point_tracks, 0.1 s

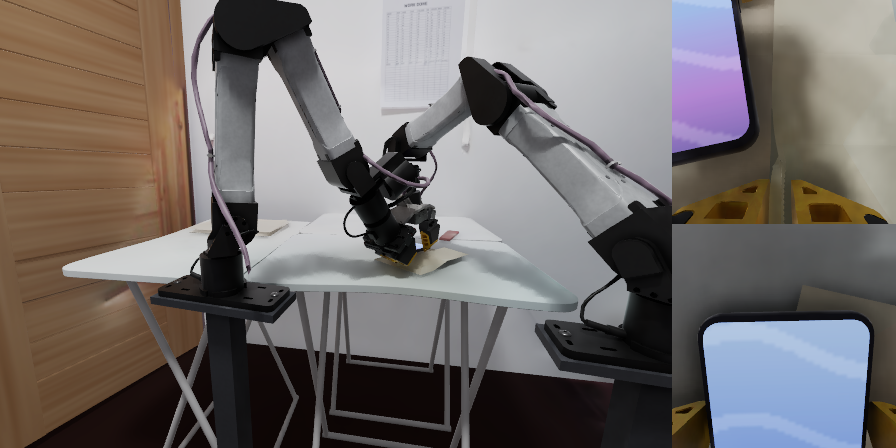R 185 51 761, 12 96 26, 78 7 -63, 71. L 141 74 651, 49 67 56, 63 17 -76, 8. Camera 221, 0 -98 -20
0: (408.0, 196.9, 0.730)
1: (394.4, 242.5, 0.790)
2: (428.5, 246.7, 0.733)
10: (379.3, 220.9, 0.584)
11: (408.1, 260.9, 0.640)
12: (397.5, 257.5, 0.662)

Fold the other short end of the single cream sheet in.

0: (409.9, 186.5, 0.731)
1: (398.8, 231.2, 0.795)
2: (427.0, 235.7, 0.744)
10: (380.7, 219.9, 0.584)
11: (407.8, 258.7, 0.645)
12: (400.2, 256.3, 0.660)
